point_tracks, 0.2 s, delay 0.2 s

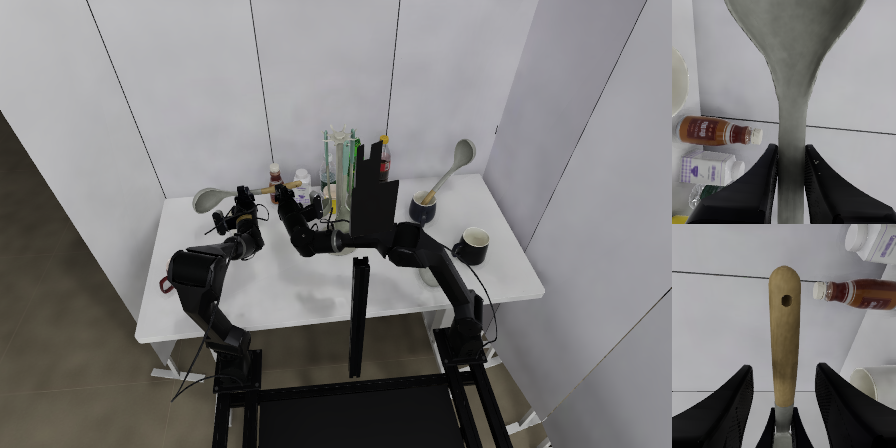R -159 -87 1211, -37 -62 69, 10 72 69, 43. L -267 -89 1228, -20 -65 74, -7 -74 -67, 18. Camera 1044, 0 -70 -71
0: (293.6, 219.4, 1.128)
1: (278.9, 185.5, 1.189)
2: (283.0, 202.2, 1.233)
10: (246.5, 219.8, 1.139)
11: (243.5, 188.4, 1.215)
12: (246.2, 198.6, 1.240)

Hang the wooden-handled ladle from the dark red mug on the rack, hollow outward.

0: (290.0, 213.3, 1.150)
1: (277.7, 185.5, 1.225)
2: (279.0, 190.7, 1.239)
10: (246.5, 219.8, 1.139)
11: (244.2, 190.9, 1.221)
12: (245.6, 196.3, 1.234)
